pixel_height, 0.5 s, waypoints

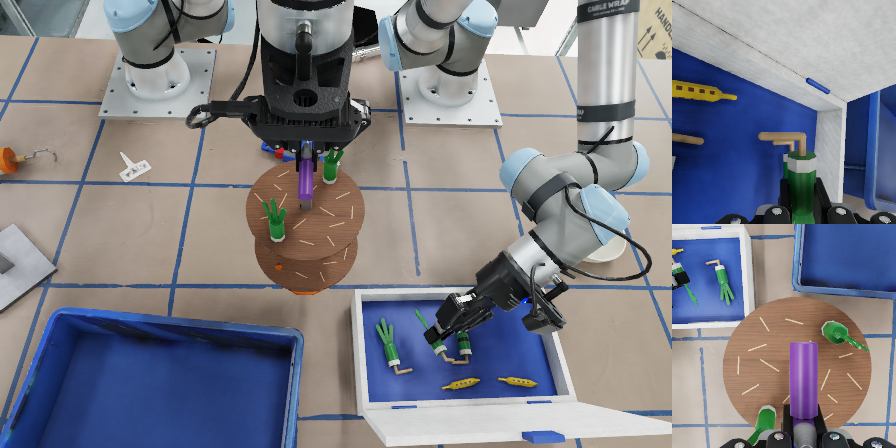R -10 405 320, 0 100 0, -100 0 -1, 15. L 203 695 198, -63 67 -40, -68 -72 -14, 18. Camera 813, 5 86 50, 100 -6 0

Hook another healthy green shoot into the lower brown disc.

R307159408500500500485 L438333127490489525482
